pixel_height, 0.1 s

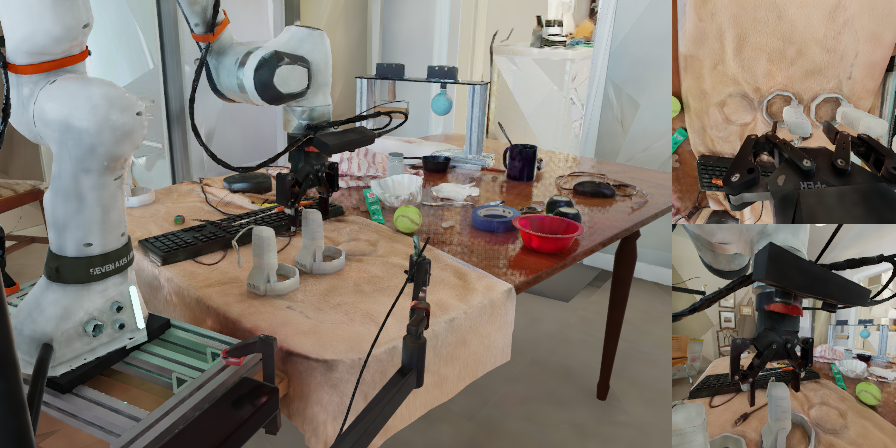R -51 382 1088, 0 100 -1, -65 -1 -76, 76. Camera 492, 0 34 94, 100 0 0

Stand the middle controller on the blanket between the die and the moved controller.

R311222104501501500499
